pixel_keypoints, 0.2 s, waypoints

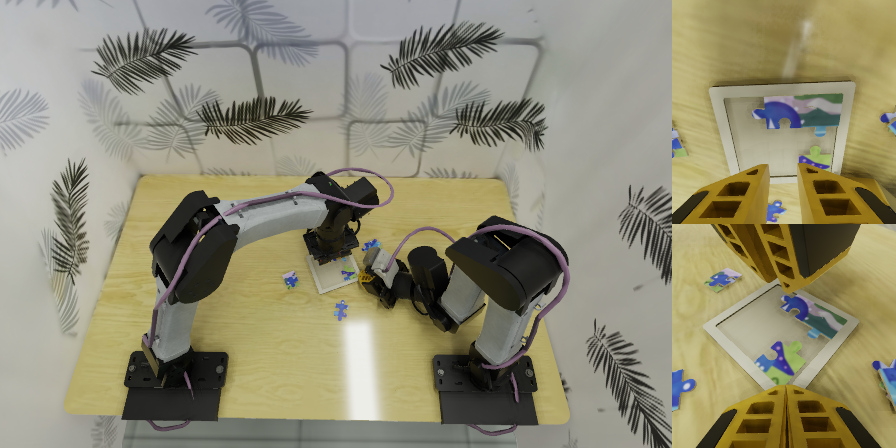R 62 121 904, -79 -10 60, 43 -79 44, 0. L -9 73 887, 2 47 88, 93 -32 15, 17. Camera 866, 0 -48 -88

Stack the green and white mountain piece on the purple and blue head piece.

R576601505528594511532584511 L505508513514542512495551510
